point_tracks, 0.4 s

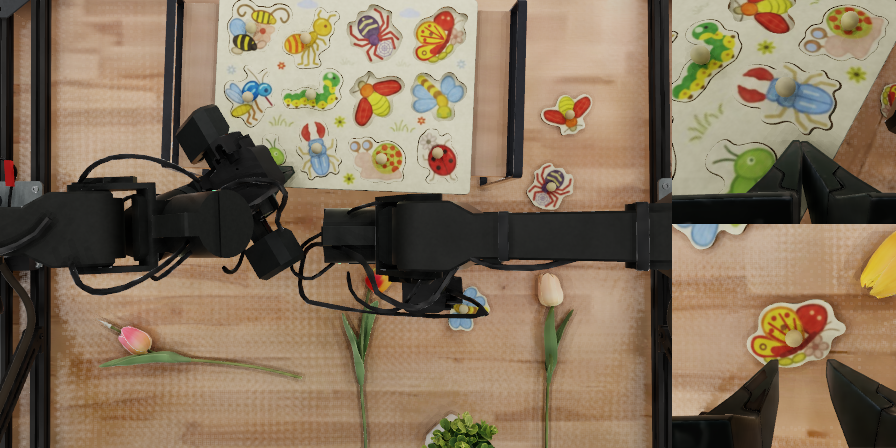R 114 19 808, 14 6 99, -99 0 14, 25. L -59 -56 708, 62 -35 70, 51 86 -3, 0. Camera 871, -1 -1 -100
0: (424.4, 235.6, 0.689)
1: (442.3, 239.1, 0.804)
2: (406.8, 239.0, 0.811)
10: (202.2, 209.5, 0.624)
11: (288.4, 182.3, 0.708)
12: (279.4, 167.2, 0.709)

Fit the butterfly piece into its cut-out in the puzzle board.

0: (424.2, 236.6, 0.701)
1: (442.6, 239.8, 0.816)
2: (406.9, 239.4, 0.823)
10: (202.1, 209.4, 0.624)
11: (288.4, 182.3, 0.708)
12: (279.4, 167.2, 0.709)
